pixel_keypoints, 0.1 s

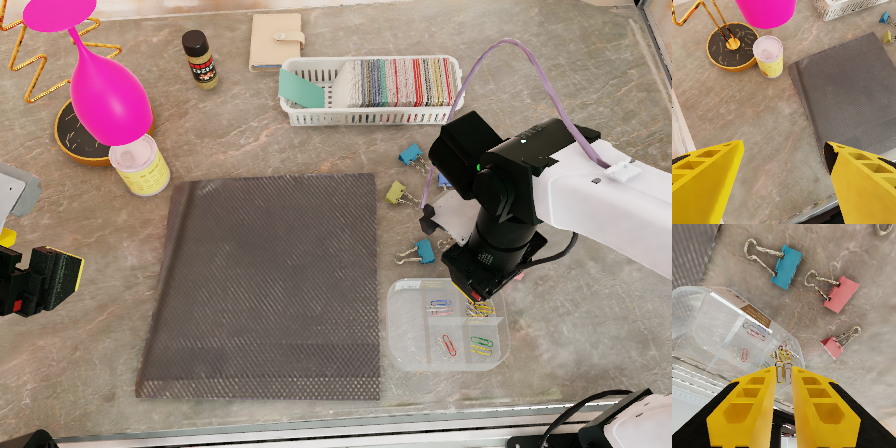R 177 69 672, 4 50 87, 77 -57 29, 14. L -322 30 591, 23 -11 97, 93 33 -18, 79. Camera 703, -1 -45 -89

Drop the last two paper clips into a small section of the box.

R677536472641607482658586480 L119573500244565499164518501
